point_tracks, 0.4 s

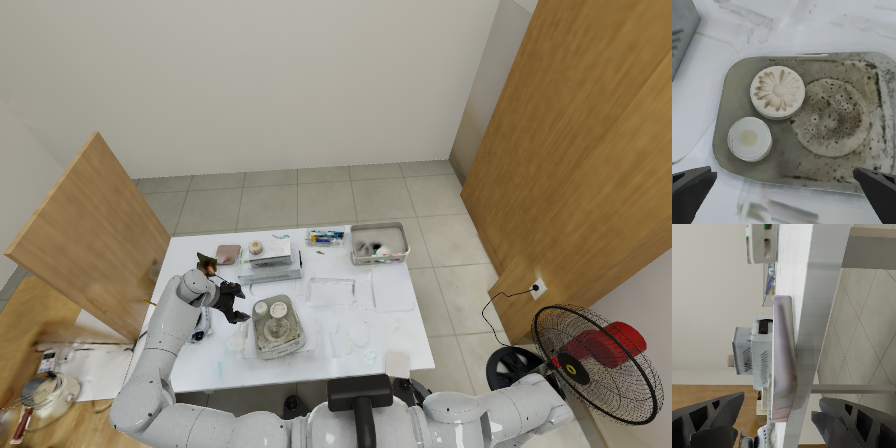R 264 560 1078, -56 -59 58, 5 68 73, 43. L -325 297 1115, 45 43 79, 38 70 -60, 77. Camera 1201, -1 -65 -76
0: (438.2, 418.9, 1.008)
1: (413.4, 383.0, 1.055)
2: (411.1, 388.5, 1.101)
10: (220.4, 298.8, 1.021)
11: (248.0, 318.9, 1.086)
12: (242.5, 295.4, 1.144)

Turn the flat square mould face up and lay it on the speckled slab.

0: (439.3, 416.4, 1.014)
1: (413.0, 382.5, 1.059)
2: (410.6, 387.5, 1.102)
10: (220.4, 298.8, 1.021)
11: (248.1, 319.0, 1.086)
12: (242.4, 295.2, 1.145)
